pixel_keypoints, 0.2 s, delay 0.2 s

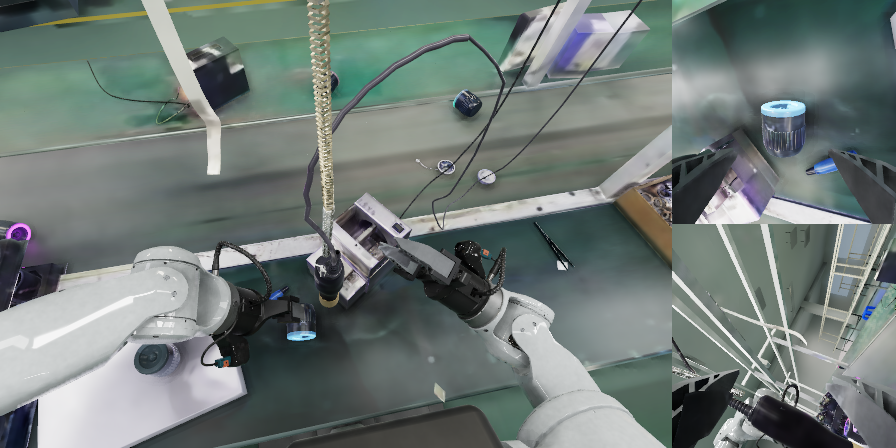R 85 37 512, -83 -55 -12, -21 11 97, 78. L -103 171 610, 39 35 86, -92 22 33, 78. Camera 726, 0 -48 -88

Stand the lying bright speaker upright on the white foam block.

R616598500569534495544538504 L410630533426646528473635527
